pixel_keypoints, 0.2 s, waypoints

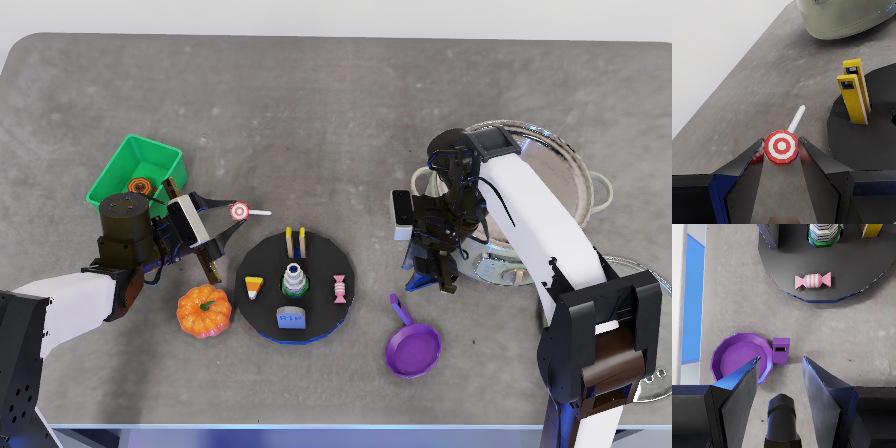R 106 73 859, -39 66 65, -2 -71 71, 35. L -156 -16 929, 70 -35 62, 42 91 4, 29. Camera 904, 1 -48 -88

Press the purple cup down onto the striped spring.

R614502507574609505569561508 L331528500401493499396476500
